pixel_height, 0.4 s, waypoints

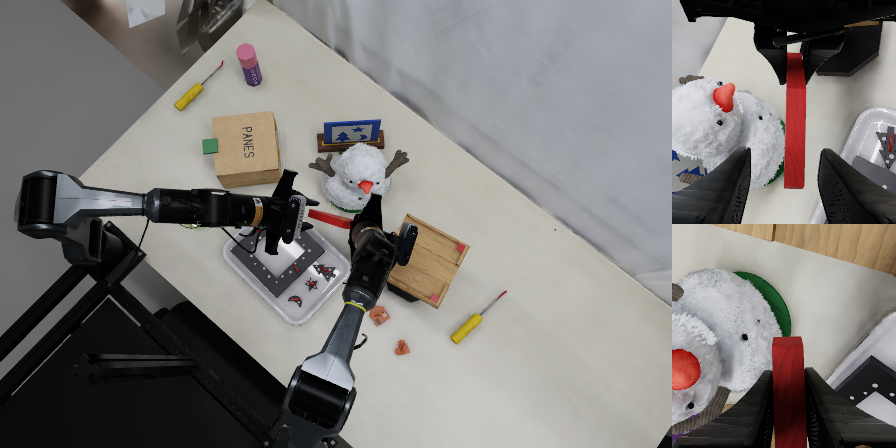R 55 1109 268, -7 90 43, -26 40 -88, 16. L -54 1042 279, 69 71 15, -25 43 -87, 40. Camera 1273, 0 97 24, 100 0 0

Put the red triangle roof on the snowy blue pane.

R360223170503499500484 L309214231500500500499
